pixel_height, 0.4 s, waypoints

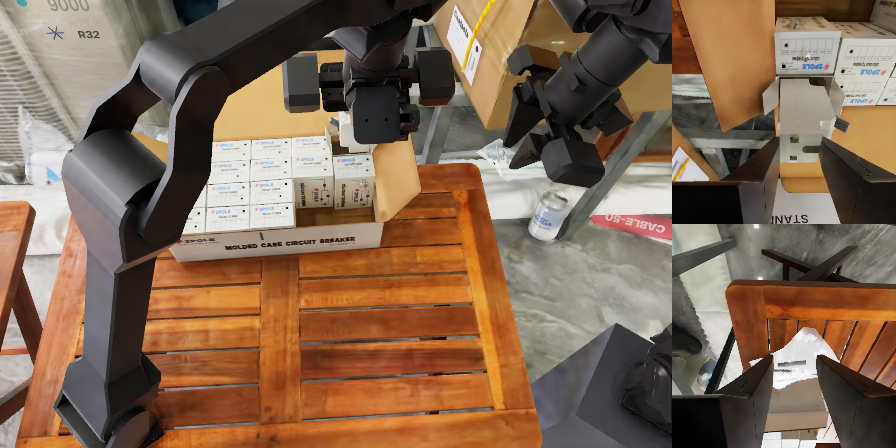R 225 508 406, -33 94 -2, 8 0 -100, 27. L 35 477 453, -3 94 33, -100 -1 -8, 23. Camera 636, 1 86 51, 100 -1 0

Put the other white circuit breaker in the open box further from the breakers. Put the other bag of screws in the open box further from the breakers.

R513151129500500500495 L362109153500500500489
